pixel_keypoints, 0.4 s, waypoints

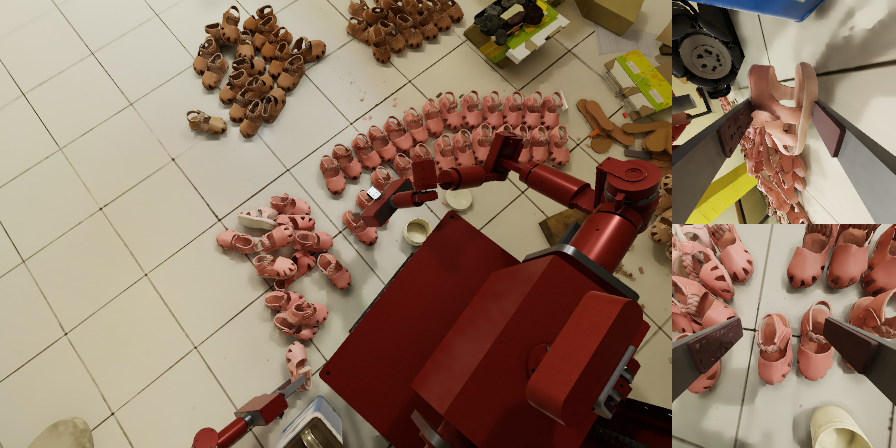R 91 -58 1113, -43 2 90, 66 -68 33, 83. L -121 471 1043, 64 -26 72, -59 42 69, 56. Camera 1192, 0 -26 -97

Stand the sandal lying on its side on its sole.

R549470501519489503537460500 L429772507452736516470731497
